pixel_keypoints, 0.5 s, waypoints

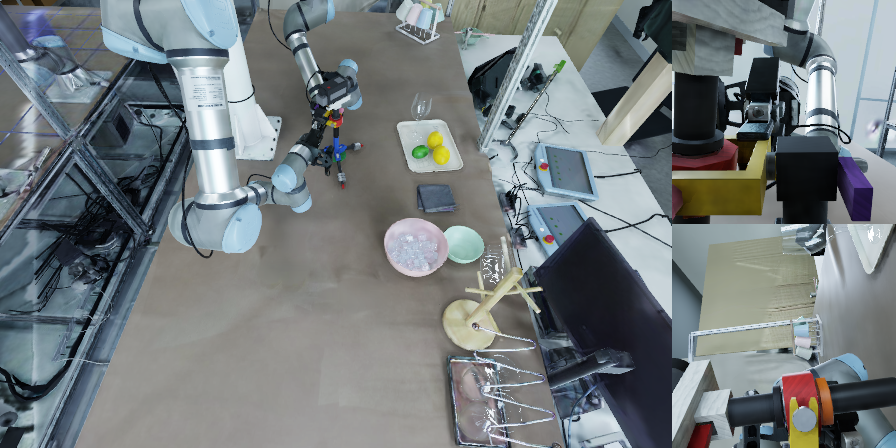R -40 -361 1231, 40 -74 54, -12 54 83, 18. L -65 -372 1294, -37 85 -38, -93 -36 11, 27. Camera 1009, 0 -58 -82

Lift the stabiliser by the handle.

R474379500489339494488358506 L495317500480350499486353501
